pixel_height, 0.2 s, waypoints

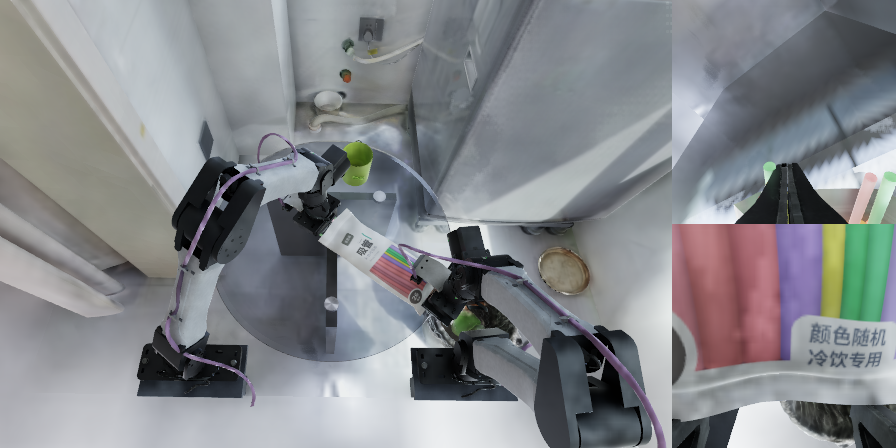R 252 838 240, -10 99 10, 63 -1 78, 71. L -21 845 417, 9 99 -6, 59 0 81, 0. Camera 859, 2 89 45, 100 -2 0

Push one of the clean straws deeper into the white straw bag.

R439298021500500500499 L312222023500496500500
